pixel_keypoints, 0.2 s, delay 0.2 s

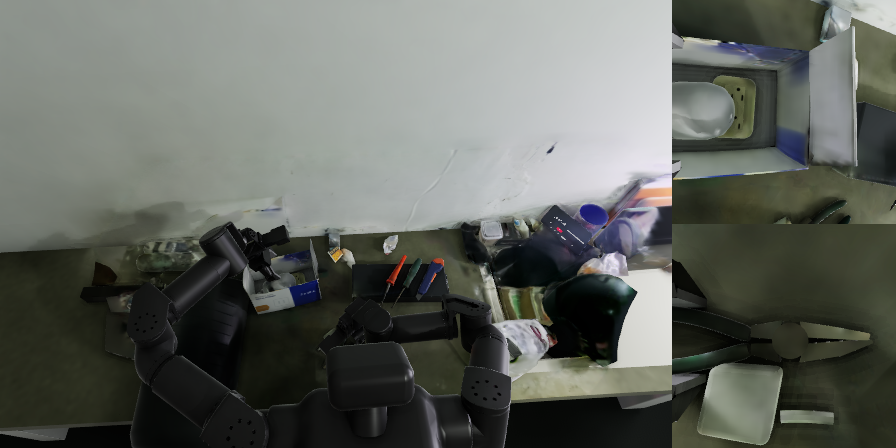R 52 379 1294, 0 56 83, -71 -59 40, 52. L -198 141 1260, 37 46 81, 24 80 -56, 79. Camera 1290, -2 -57 -82

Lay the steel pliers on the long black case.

R517645474519669483512659470 L419543500442587498437544502
